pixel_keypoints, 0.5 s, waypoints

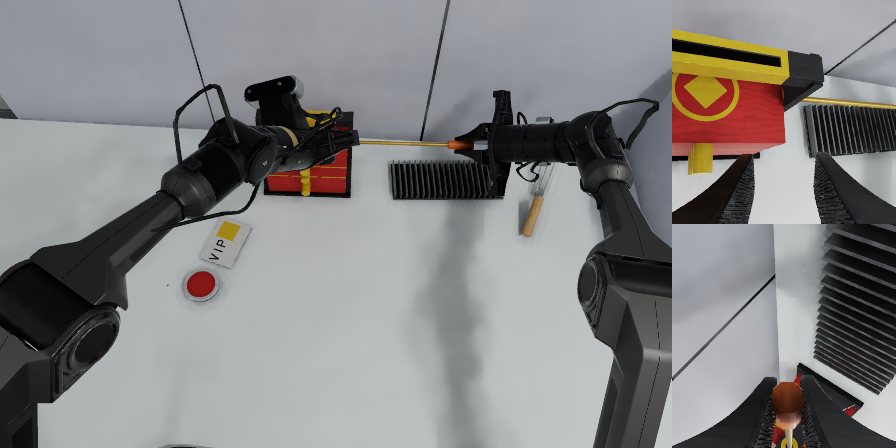R 214 -132 918, -61 -9 79, -3 100 9, 14. L -21 -116 811, 38 -15 91, 91 -11 -40, 32. Camera 827, 0 -50 -87

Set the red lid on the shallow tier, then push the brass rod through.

R682380500621374501620391499 L449387500503380499470388501
